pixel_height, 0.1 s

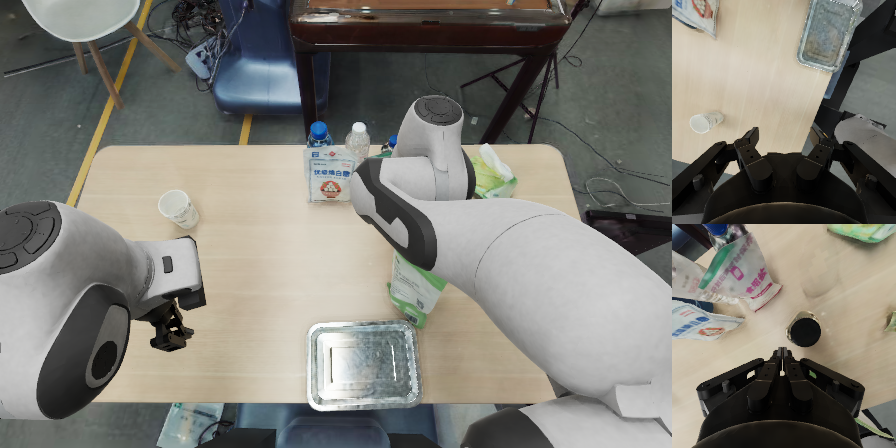R 127 738 356, -5 100 0, 87 4 -49, 1. L -256 589 107, 0 100 1, 29 1 -96, 79. Camera 895, -1 92 40, 100 1 0

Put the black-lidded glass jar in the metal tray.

R397208155500501499540 L183307307500500500500
